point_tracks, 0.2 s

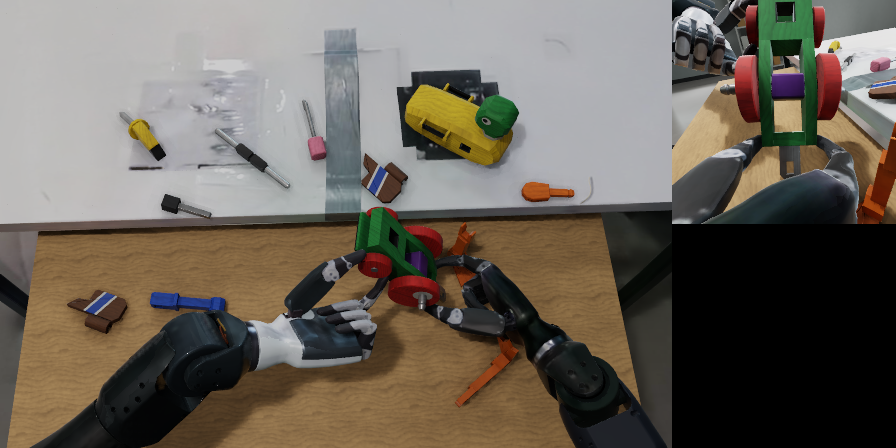R 124 85 952, -97 -1 23, 14 -83 54, 52, tips 0 96 172, 1 164 187, -13 98 116, -31 103 119, -51 105 116. L 40 51 852, 54 -81 22, 55 54 64, 45, tips 36 86 176, 37 147 185, 37 94 119, 53 96 115, 70 102 111. Camera 905, 0 -42 -91
0: (526.4, 292.5, 0.925)
1: (429.5, 314.2, 0.933)
2: (433.1, 265.8, 0.972)
3: (0.000, 0.096, 0.172)
4: (0.001, 0.164, 0.187)
5: (-0.013, 0.098, 0.116)
6: (-0.031, 0.103, 0.119)
7: (-0.051, 0.105, 0.116)
10: (314.4, 355.3, 0.826)
11: (384.5, 281.0, 0.873)
12: (355.7, 253.4, 0.831)
13: (0.036, 0.086, 0.176)
14: (0.037, 0.147, 0.185)
15: (0.037, 0.094, 0.119)
16: (0.053, 0.096, 0.115)
17: (0.070, 0.102, 0.111)

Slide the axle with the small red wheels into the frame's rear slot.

0: (526.5, 292.4, 0.925)
1: (430.9, 296.7, 0.946)
2: (432.0, 282.2, 0.958)
3: (0.000, 0.095, 0.172)
4: (0.001, 0.163, 0.187)
10: (311.5, 358.9, 0.826)
11: (382.9, 285.7, 0.876)
12: (351.2, 255.5, 0.830)
13: (0.036, 0.087, 0.176)
